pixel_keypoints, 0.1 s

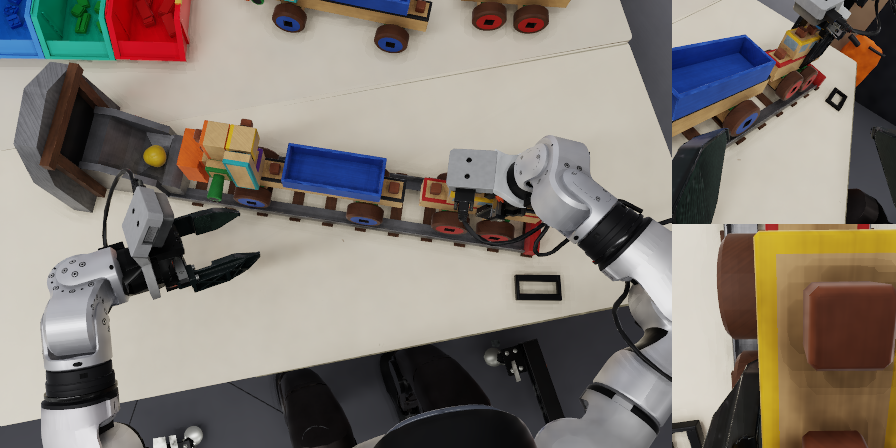R 196 -31 778, -25 20 95, 16 -96 24, 31. L -106 13 642, 90 -30 31, 43 66 -61, 64. Camera 822, 0 -23 -97

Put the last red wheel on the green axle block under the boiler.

R694436514644483517645463508 L295571500418560498391480502
